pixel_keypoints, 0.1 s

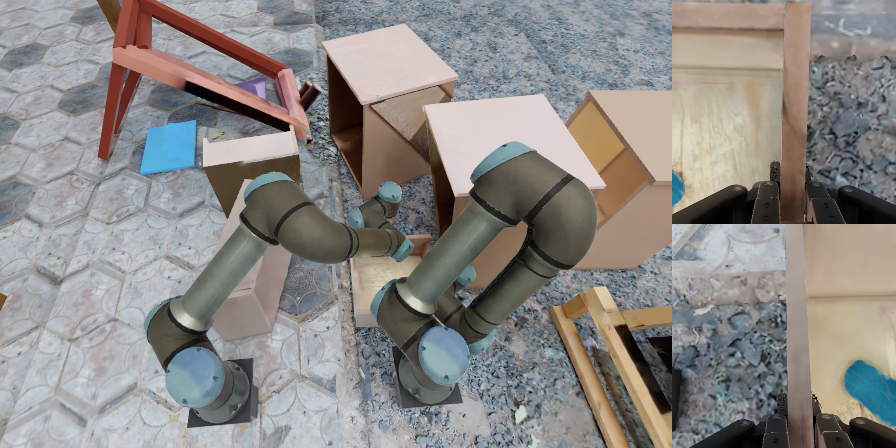R 249 305 1215, -33 55 76, -5 -82 57, 17. L 176 72 1379, 1 56 83, -5 -83 56, 16. Camera 1308, -1 -56 -83

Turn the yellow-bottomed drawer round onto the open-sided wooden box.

R589604473571629479570621471 L544494476540518474541525481
